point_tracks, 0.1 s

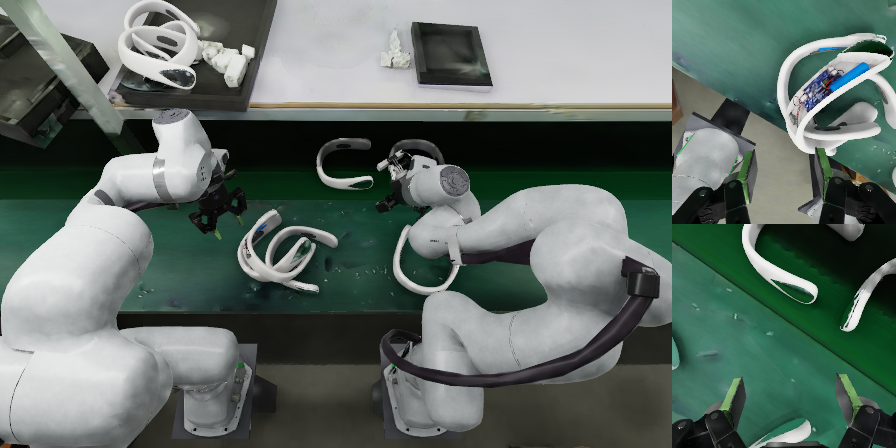R 163 -82 1131, -27 3 96, 79 -56 24, 88. L -278 9 963, 8 62 78, 79 -52 33, 58. Camera 1116, 0 -46 -89
0: (407.8, 192.9, 1.015)
1: (376.1, 206.8, 1.118)
2: (402.9, 187.6, 1.144)
10: (212.8, 196.4, 0.869)
11: (241.9, 219.8, 0.976)
12: (215.3, 235.6, 0.950)

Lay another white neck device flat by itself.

0: (420.0, 194.4, 0.995)
1: (385.0, 207.0, 1.094)
2: (412.2, 188.2, 1.123)
10: (223.1, 195.7, 0.891)
11: (247.1, 222.7, 0.994)
12: (221.6, 237.6, 0.959)
